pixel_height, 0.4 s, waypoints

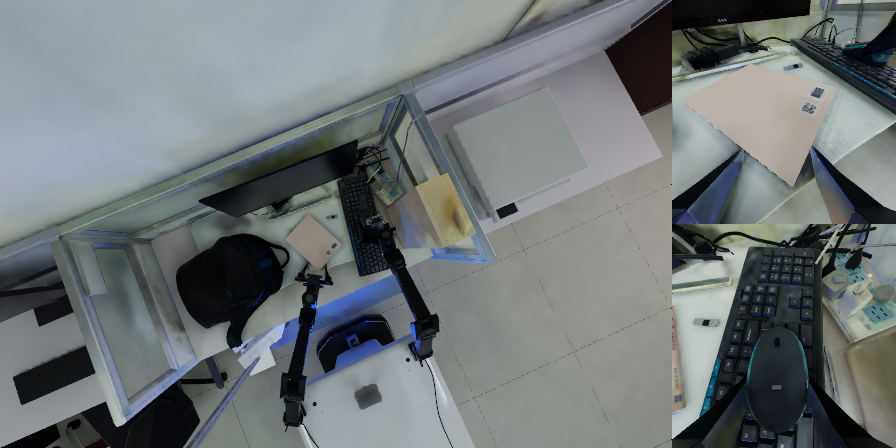R 152 1241 108, -33 71 62, 93 12 35, 59. L -87 1271 -70, 12 41 90, 99 0 -13, 79. Camera 1339, 0 100 9, 100 0 0

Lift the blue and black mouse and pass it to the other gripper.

R370226105499499500481 L317266077500498501499
